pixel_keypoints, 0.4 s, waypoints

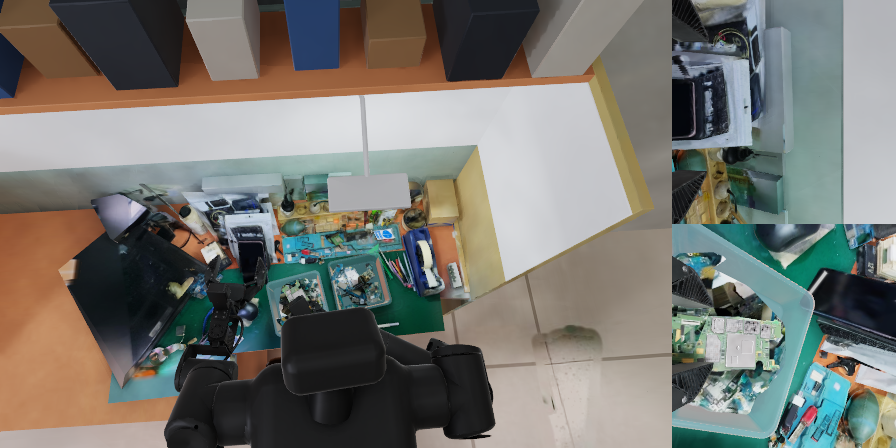R -96 256 1210, -34 -18 93, 81 -55 19, 51. L -262 79 1110, 6 -80 59, 100 6 -2, 108. Camera 1270, -1 -34 -94

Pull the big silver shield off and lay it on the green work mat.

R480648468460632472477613470 L407604495438555507400546507
